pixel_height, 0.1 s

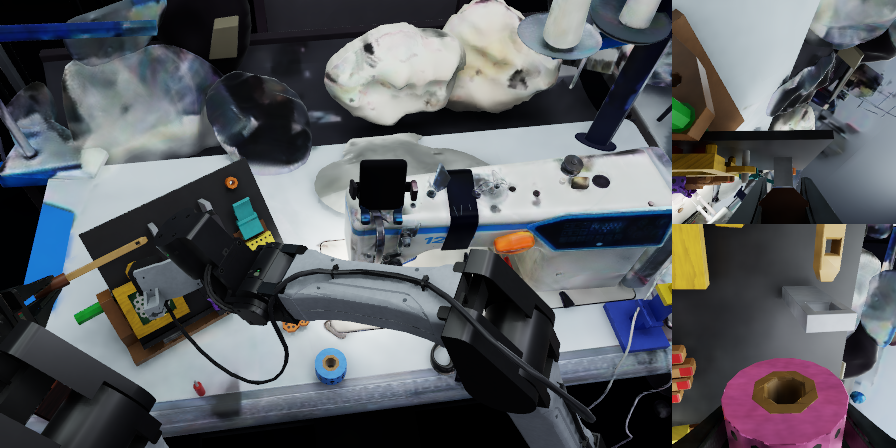R -203 648 440, -48 50 72, -31 -86 40, 48. L -388 648 355, 27 46 84, -36 -76 54, 17. Camera 820, 0 81 58, 100 0 0

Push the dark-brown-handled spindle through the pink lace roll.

R184223187505501509486 L047289173500500500484
